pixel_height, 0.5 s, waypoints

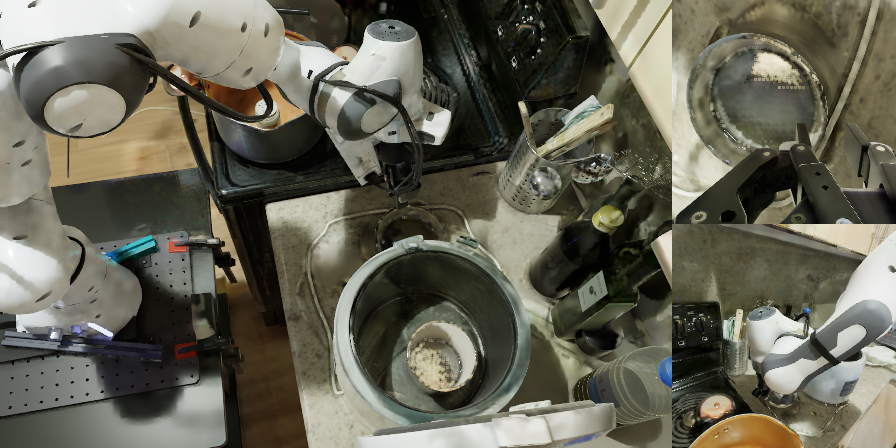R 114 927 508, 10 96 -24, -38 26 89, 31. Camera 989, 0 90 44, 100 0 0

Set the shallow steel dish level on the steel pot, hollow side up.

R395210026500501500501
